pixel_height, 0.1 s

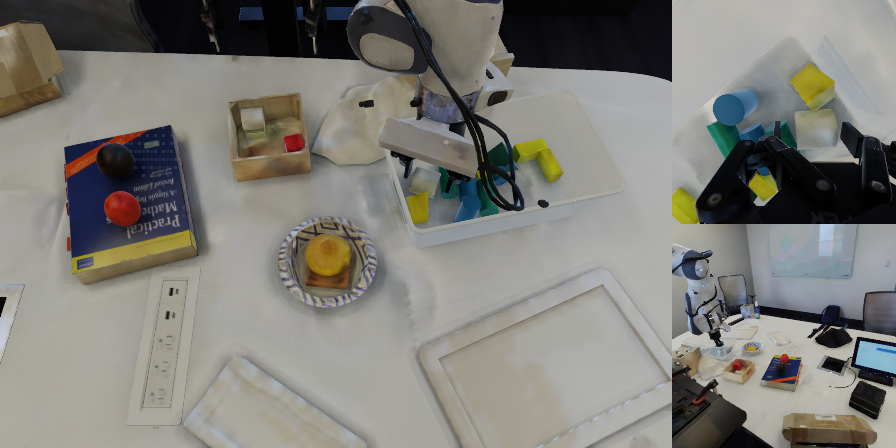R 148 710 448, 0 99 -12, -90 6 43, 68. Camera 749, -1 89 46, 100 1 0

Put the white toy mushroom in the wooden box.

R427181040500500500501
